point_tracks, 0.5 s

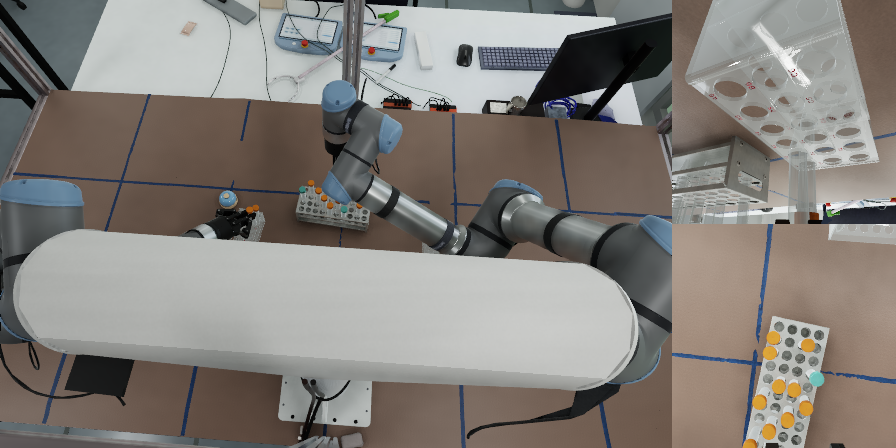R 8 -156 1258, 0 42 91, 4 91 -42, 36. L -272 -29 1394, 51 -37 78, -80 -54 26, 15. Camera 1394, 0 -42 -91
0: (339.0, 144.0, 1.149)
1: (338.5, 160.4, 1.270)
2: (339.4, 177.4, 1.246)
10: (222.2, 229.1, 1.300)
11: (245.1, 211.8, 1.399)
12: (253.5, 217.8, 1.389)

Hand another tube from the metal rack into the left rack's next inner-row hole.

0: (344.8, 148.4, 1.152)
1: (342.1, 163.4, 1.273)
2: (337.2, 179.8, 1.250)
10: (223.9, 231.5, 1.316)
11: (248.1, 215.5, 1.413)
12: (252.8, 218.9, 1.407)
